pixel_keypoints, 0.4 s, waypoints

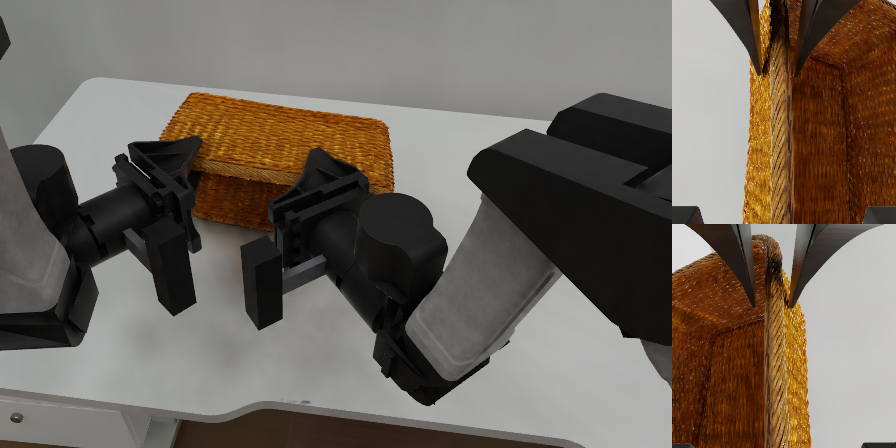R -17 -61 632, -56 -62 56, 6 -70 -71, 27. L -156 -75 643, 72 -44 54, -5 74 67, 29. Camera 572, 4 -71 -70

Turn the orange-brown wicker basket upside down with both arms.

R550550504483473509484426518 L252489501360454501357402510
